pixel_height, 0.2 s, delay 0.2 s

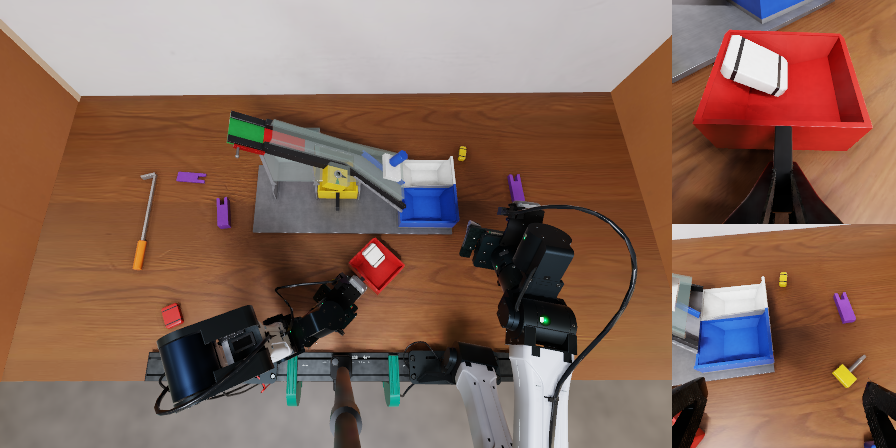R 305 655 209, 14 65 75, 98 0 -18, 96. L 38 858 131, 60 53 60, 70 0 -71, 10. Camera 891, -1 95 32, 100 1 0

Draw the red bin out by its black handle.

R496231236 L356287034500502500490
